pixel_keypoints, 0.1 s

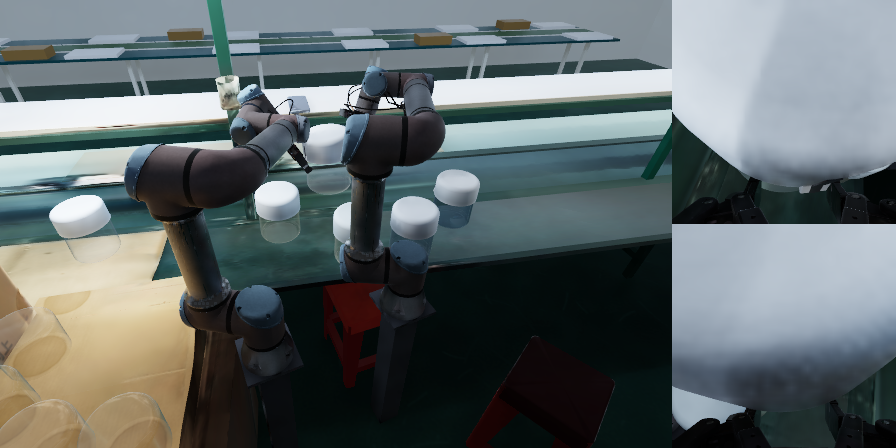R 51 -235 1367, -29 90 33, -36 -42 83, 61. L -106 -198 1305, 50 62 61, 37 48 -79, 60. Camera 969, 0 -79 -61

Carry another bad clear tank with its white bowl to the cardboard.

R519357496512410499505402493 L445378493470424490462409497
